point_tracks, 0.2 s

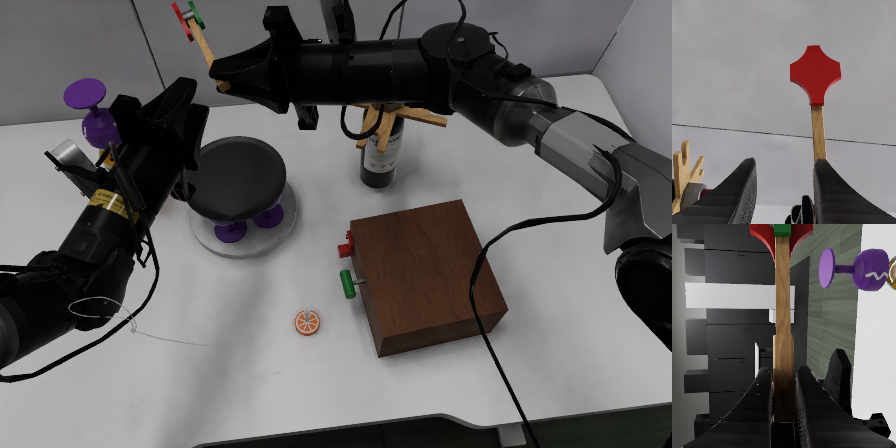R -108 -150 511, -98 -5 21, 16 47 87, 11. L -155 -127 533, 33 -84 43, -13 -49 -86, 29. Camera 694, 0 -51 -86
0: (345.2, 74.1, 0.486)
1: (222.7, 63.4, 0.498)
2: (233.2, 85.7, 0.524)
10: (130.1, 195.8, 0.481)
11: (179.2, 85.4, 0.511)
12: (196.9, 118.3, 0.554)

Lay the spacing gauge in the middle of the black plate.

0: (345.1, 74.1, 0.486)
1: (224.6, 67.5, 0.502)
2: (231.4, 82.0, 0.520)
10: (122.1, 186.2, 0.473)
11: (174.1, 74.0, 0.501)
12: (193.4, 108.8, 0.545)
